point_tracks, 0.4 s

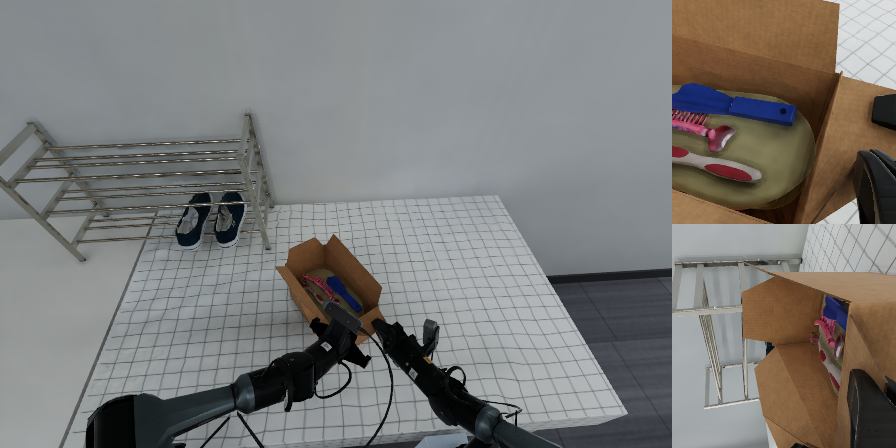R 100 240 780, -54 -45 71, 14 78 61, 3. L 42 240 745, 49 -8 87, 79 46 -40, 0. Camera 926, 1 -67 -74
0: (413.7, 362.0, 0.695)
1: (377.6, 321.4, 0.773)
2: (378.2, 327.1, 0.787)
10: (327.6, 351.2, 0.641)
11: (357.9, 331.7, 0.741)
12: (350.8, 326.6, 0.749)

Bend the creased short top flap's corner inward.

0: (413.6, 362.1, 0.695)
1: (377.6, 321.8, 0.774)
2: (378.2, 326.8, 0.786)
10: (311.1, 349.3, 0.629)
11: (344.1, 329.8, 0.730)
12: (337.0, 324.6, 0.738)
